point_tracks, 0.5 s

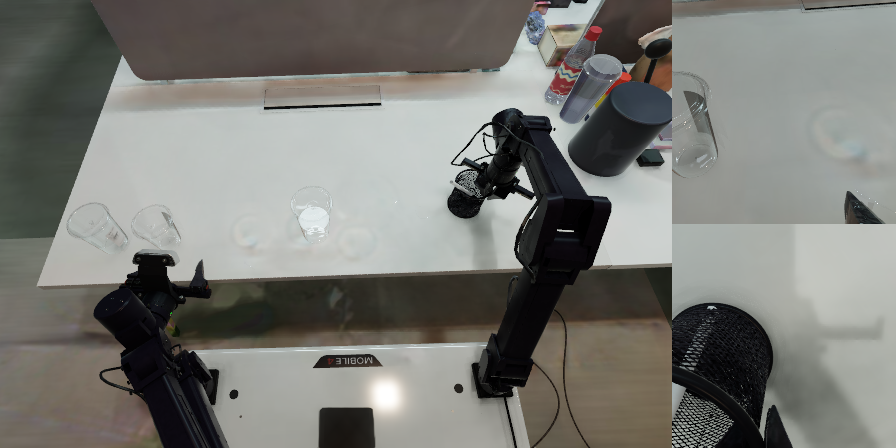R 368 -70 928, 8 42 90, 79 53 -32, 5. L -325 82 793, 2 -63 78, 100 6 2, 87. Camera 866, -2 -49 -87
0: (503.3, 167.8, 0.820)
1: (482.9, 192.7, 0.932)
2: (492.5, 197.9, 0.924)
10: (156.5, 309.8, 0.699)
11: (205.2, 264.9, 0.793)
12: (153.1, 262.0, 0.792)

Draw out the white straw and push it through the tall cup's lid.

0: (503.3, 167.8, 0.820)
1: (483.9, 193.3, 0.931)
2: (491.4, 197.4, 0.925)
10: (186.6, 307.9, 0.682)
11: (239.1, 267.8, 0.775)
12: (188.2, 260.0, 0.783)
